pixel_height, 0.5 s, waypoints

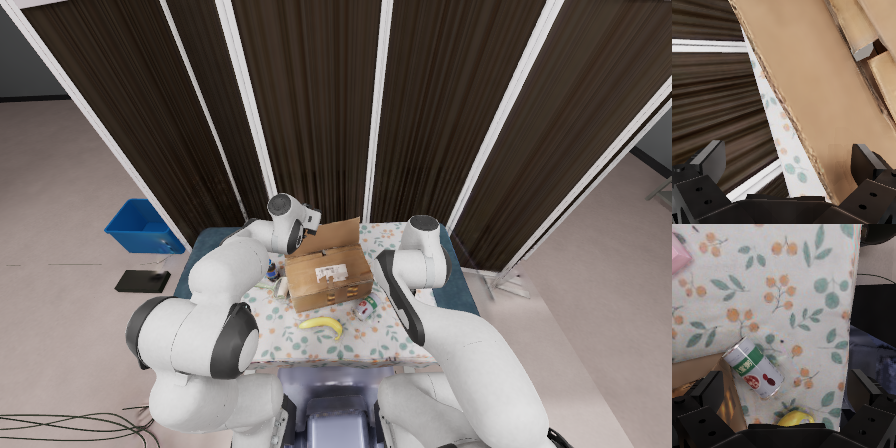R 213 828 432, 0 100 -1, 4 -1 -100, 85. L -130 816 704, 12 86 50, -27 51 -82, 85. Camera 1141, -1 76 66, 100 2 0

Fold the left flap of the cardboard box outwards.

L317217273469541511500
